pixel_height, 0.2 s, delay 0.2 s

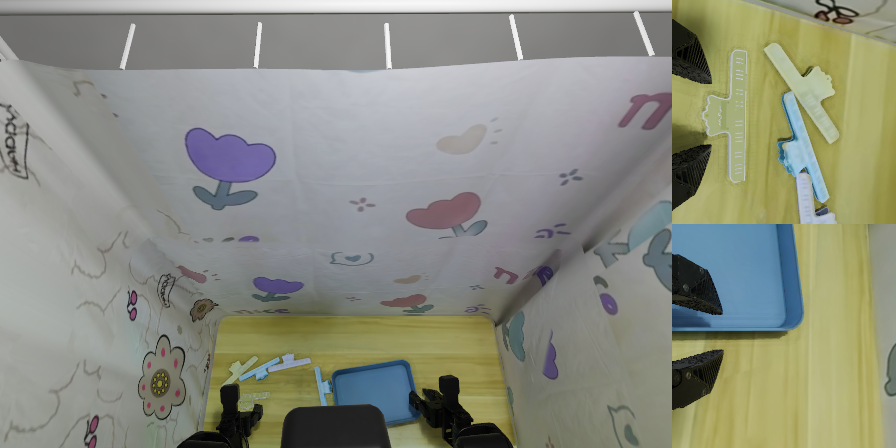R 256 1403 184, -27 82 50, 96 22 16, 35. L -297 1417 141, -5 91 42, 99 1 11, 58. Camera 1446, -1 87 50, 100 1 0

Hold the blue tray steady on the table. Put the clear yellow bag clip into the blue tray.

R414388022501499501465 L247405012500501499460
